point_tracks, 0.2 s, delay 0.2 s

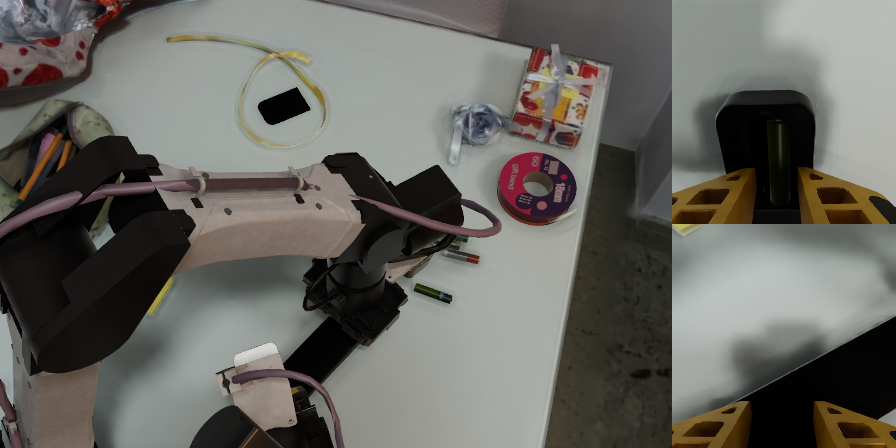R -74 190 829, -23 -27 93, 94 -32 14, 31. L 19 102 874, -1 48 88, 74 59 -32, 20. Camera 841, 0 -49 -87
0: (284.3, 473.0, 0.717)
1: (241.2, 416.1, 0.825)
2: (287.7, 399.0, 0.832)
10: (356.3, 271.3, 0.768)
11: (366.8, 329.4, 0.868)
12: (339.7, 306.5, 0.880)

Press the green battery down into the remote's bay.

0: (284.5, 473.2, 0.718)
1: (241.3, 419.9, 0.827)
2: (287.3, 402.5, 0.834)
10: (353.7, 266.2, 0.751)
11: (369.0, 325.5, 0.850)
12: (342.0, 303.2, 0.863)
